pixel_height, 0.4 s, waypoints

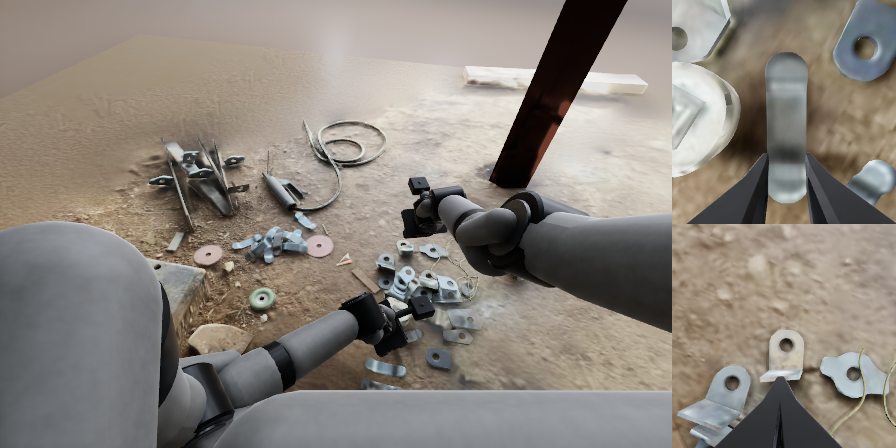R 206 631 599, -10 84 53, 99 2 16, 0. L 138 717 335, 41 90 12, 28 0 -96, 23. Base. Camera 744, 1 72 70, 100 -1 0

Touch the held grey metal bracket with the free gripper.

R406226125506492501500 L395330060499500501477 B500500500
